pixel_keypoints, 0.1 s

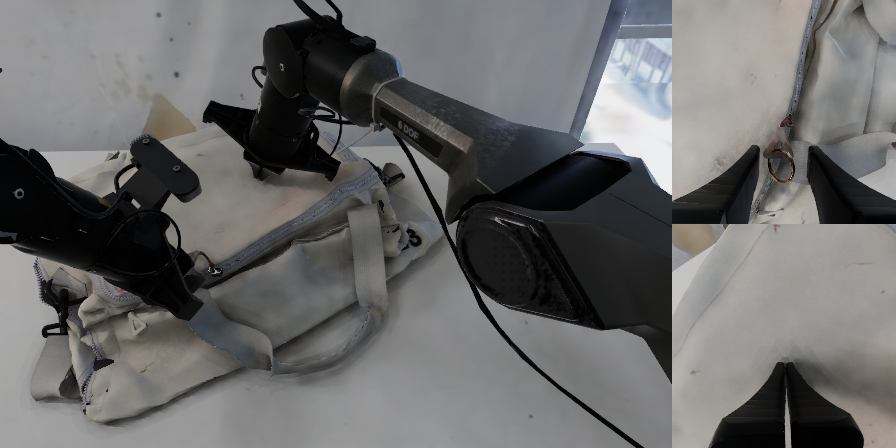R -95 -72 599, -32 35 88, 90 41 16, 0. L -163 46 482, 24 31 92, 72 58 -38, 37. Camera 449, -1 -78 -63

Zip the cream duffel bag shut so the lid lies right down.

R446357503418427502433437502 L272516524366587522336542517
